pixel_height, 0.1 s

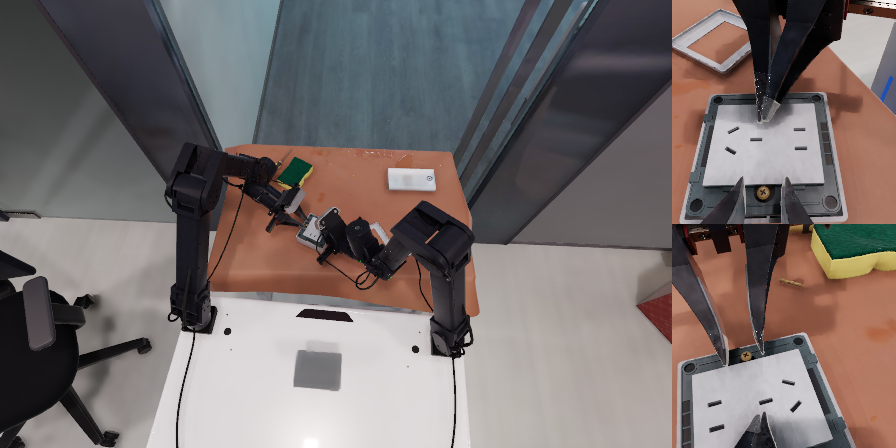R -24 928 456, -64 48 59, 68 0 73, 0. L -81 929 483, 78 50 -37, -43 0 -90, 17. Camera 979, 1 89 46, 100 -1 0

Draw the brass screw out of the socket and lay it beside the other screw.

R324233045498500498500 L304223048500500500499
